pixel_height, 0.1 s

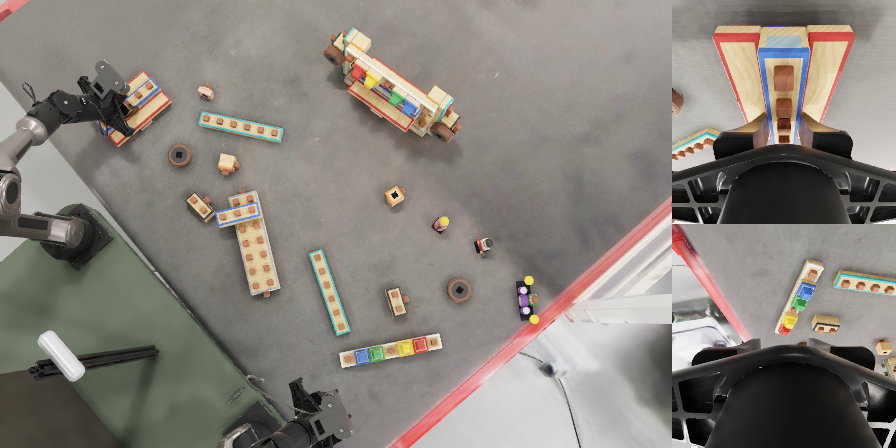R 3 1285 -162, 49 83 28, -48 -1 88, 44. L -467 1445 475, 36 87 34, -67 -1 74, 31. Camera 1498, 0 99 14, 100 0 0

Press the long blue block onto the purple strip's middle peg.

R337407214500500500501 L129109044496501501486
